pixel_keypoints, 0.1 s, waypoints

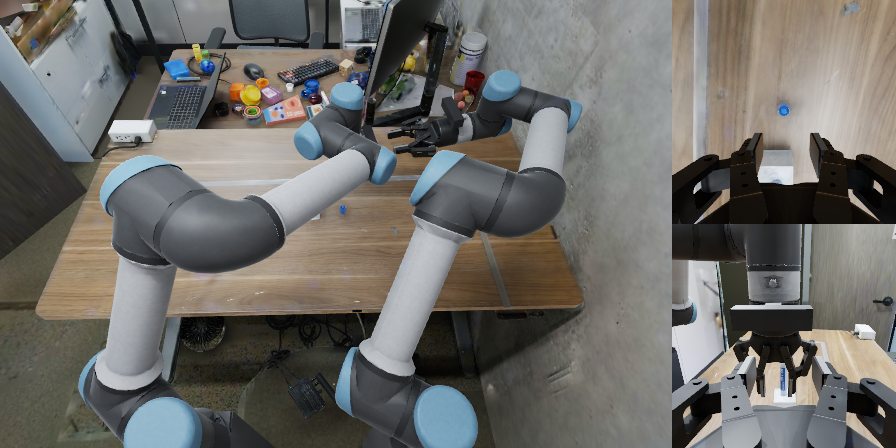R 161 -219 1031, -98 20 -3, -18 -81 56, 48. L 21 -122 1101, -2 58 82, 19 80 -56, 40. Camera 985, 2 -57 -82

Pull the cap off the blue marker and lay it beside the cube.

done
